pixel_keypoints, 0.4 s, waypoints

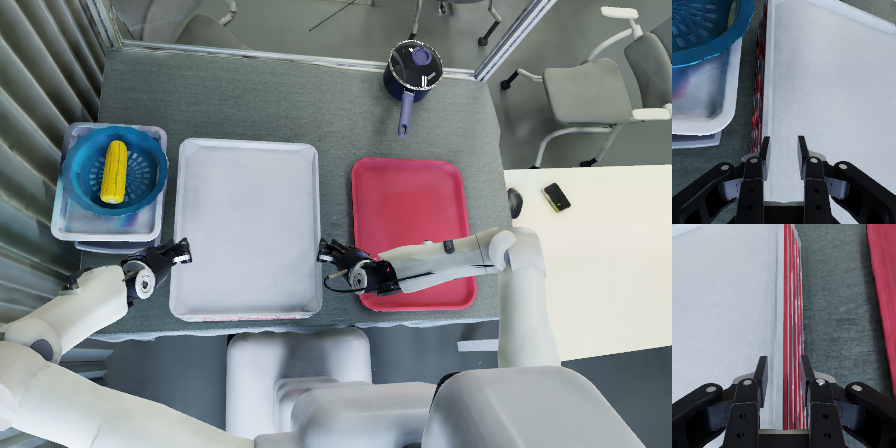R -18 48 1045, -45 -34 83, 85 11 51, 29. L -355 45 977, 10 -33 94, 99 -9 -14, 30. Camera 1140, 19 -28 -94

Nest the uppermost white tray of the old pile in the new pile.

R510563502476530500496533504 L309564503348529502325532503
